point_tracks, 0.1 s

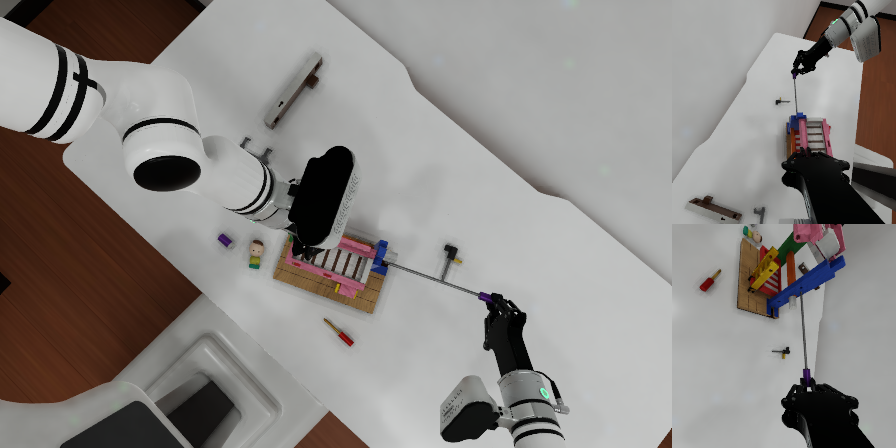R 253 125 705, 5 -62 78, 24 -75 -61, 13. L -10 16 635, 37 25 89, -33 93 -12, 7. Camera 843, 0 -13 -99
0: (515.6, 368.9, 0.611)
1: (490.5, 309.3, 0.715)
2: (500.0, 296.0, 0.695)
10: (290.3, 212.6, 0.528)
11: (326.0, 244.0, 0.634)
12: (332.3, 226.5, 0.637)

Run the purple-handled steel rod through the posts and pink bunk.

0: (515.5, 368.8, 0.611)
1: (492.3, 306.6, 0.711)
2: (498.1, 298.5, 0.699)
10: (290.3, 213.1, 0.531)
11: (326.8, 241.9, 0.637)
12: (331.5, 228.9, 0.640)
